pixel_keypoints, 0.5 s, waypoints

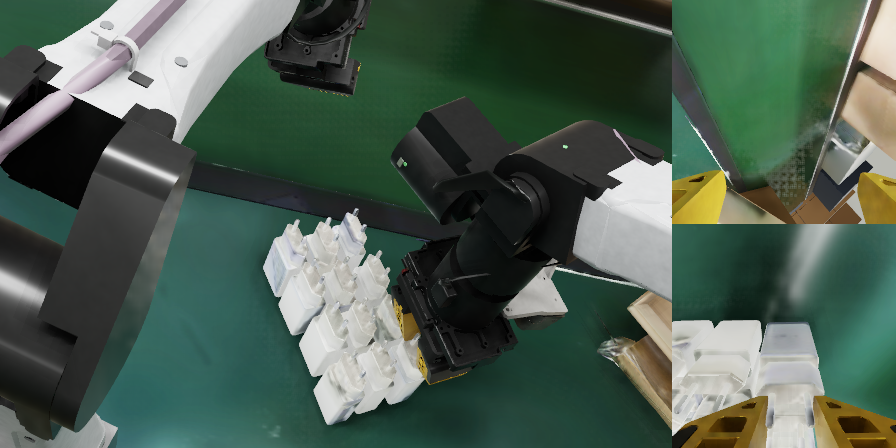R 73 101 724, -27 53 81, 36 83 -42, 21. L 9 -164 711, 26 1 97, 21 -98 -5, 65. Camera 704, 27 -55 -79

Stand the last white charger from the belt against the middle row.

R639580508580667500588699513 L469145500523131500500282500
